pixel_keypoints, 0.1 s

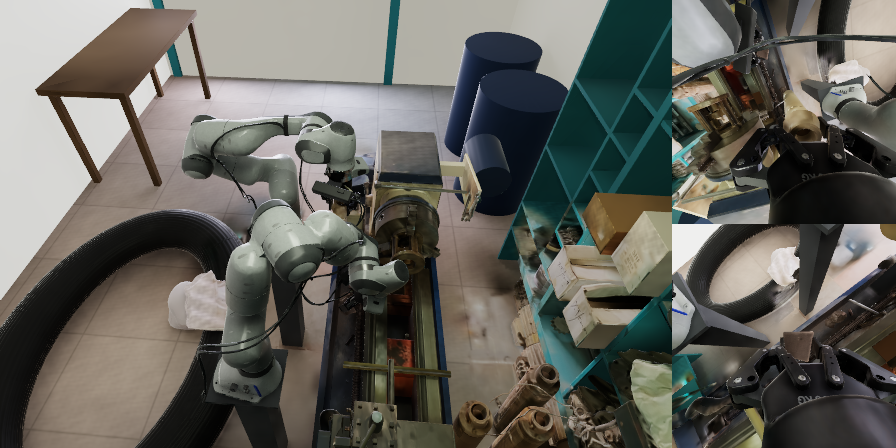R 39 292 1539, -47 44 76, 65 -41 64, 49. L 13 -48 1459, -1 66 75, -91 -31 26, 61. Camera 1706, 0 -70 -72

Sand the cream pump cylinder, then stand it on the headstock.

R531601483509614496514608479 L505441500498477497510482504
